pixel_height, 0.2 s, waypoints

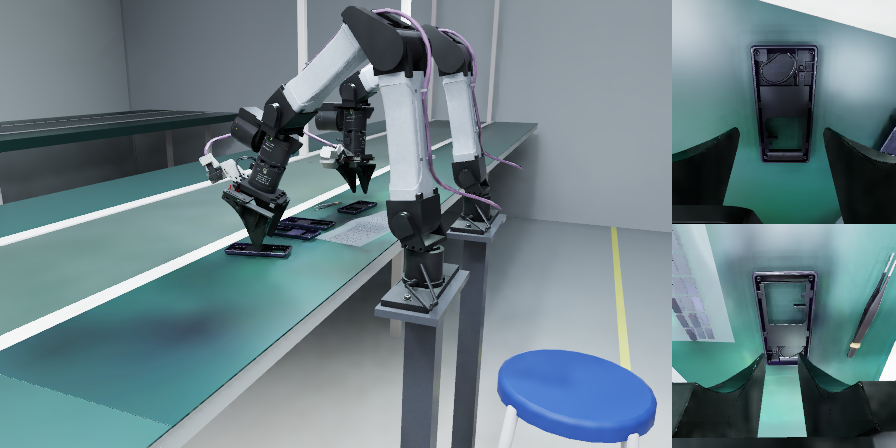R 59 290 1451, -5 99 -12, -85 2 53, 30. L -145 309 1080, -39 92 8, 19 0 98, 79. Camera 348, 0 26 97, 100 0 0

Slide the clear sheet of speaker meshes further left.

R374188066498502504486 L262235039500500500501
